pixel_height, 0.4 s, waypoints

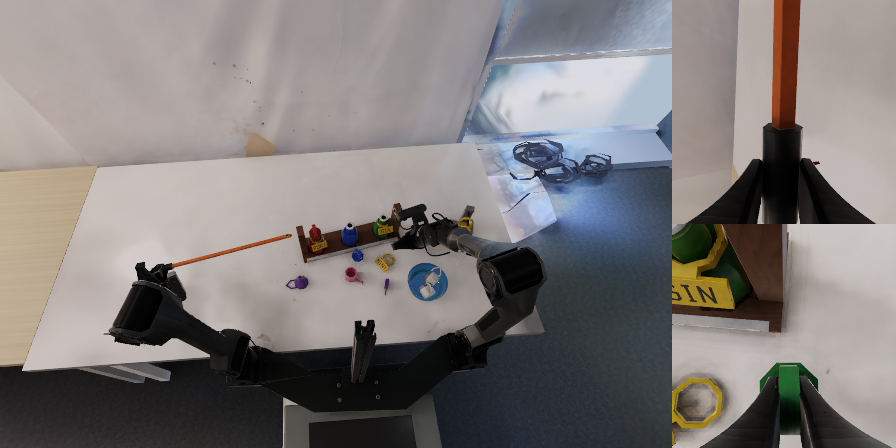R 208 960 518, -14 91 39, 94 -1 35, 9. L -524 912 401, -14 43 89, 12 90 -42, 20. Camera 1031, -2 86 52, 100 3 0

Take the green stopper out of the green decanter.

R410244051499500499495 L161271119500500500480
